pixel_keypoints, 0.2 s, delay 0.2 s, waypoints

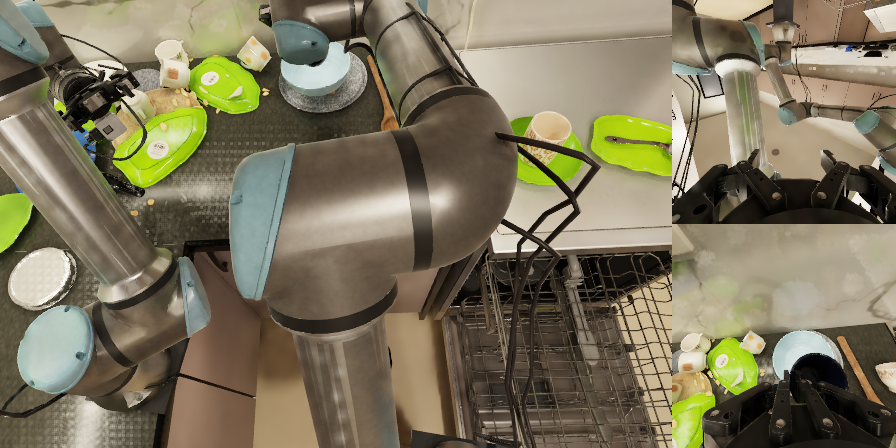R -86 -396 868, -5 0 100, 100 5 5, 9. L -360 -179 647, 62 35 -70, 69 -67 28, 88. Camera 794, -7 -45 -89

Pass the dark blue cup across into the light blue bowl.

R455167597456218585465215584 L252313497295298496237359496
